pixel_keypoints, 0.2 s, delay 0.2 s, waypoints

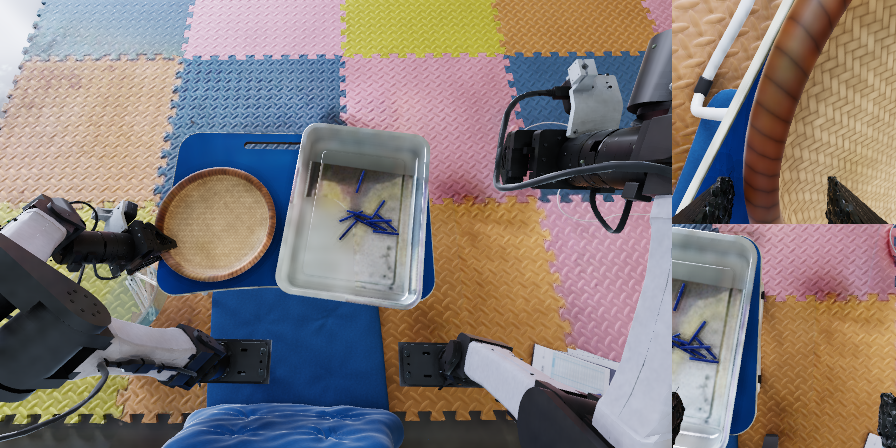R 271 -84 470, -3 -15 99, 100 1 3, 94. L -360 54 723, 37 10 92, 79 -56 -26, 47. Camera 736, 0 -32 -95

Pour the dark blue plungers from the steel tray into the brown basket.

R767404500 L276538503343525498323551502
